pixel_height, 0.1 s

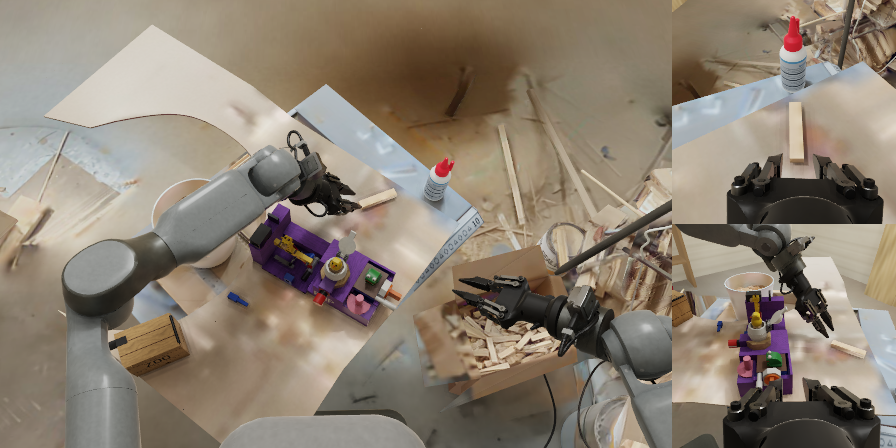R 236 928 329, -70 54 46, 55 0 83, 25. L 53 1071 586, 58 77 27, 38 3 -92, 36. Camera 1113, 1 90 44, 100 -1 0

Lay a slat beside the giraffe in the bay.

R461287185500500500499 L355200039500498500501
